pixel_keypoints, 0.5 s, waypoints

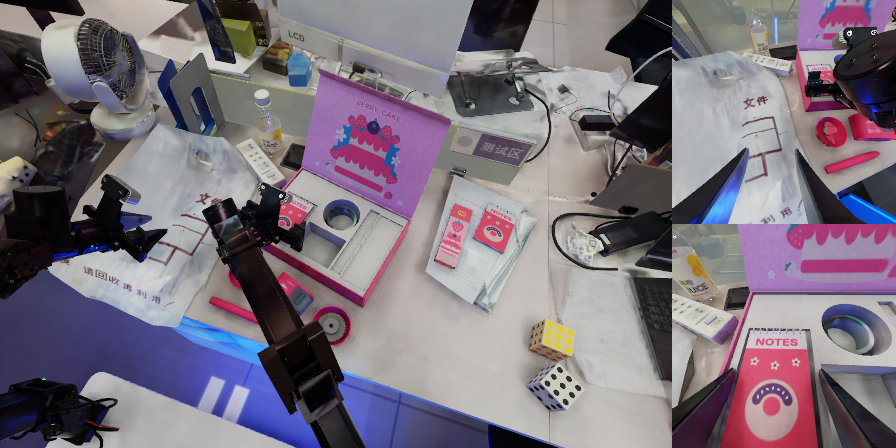R -119 -16 820, 42 -34 84, 87 43 -26, 86. L -363 3 686, 47 -18 86, 79 52 -33, 47. Camera 756, 0 -52 -85

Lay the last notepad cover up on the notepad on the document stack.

R419518501436480498465501505 L253522500330517499307488502
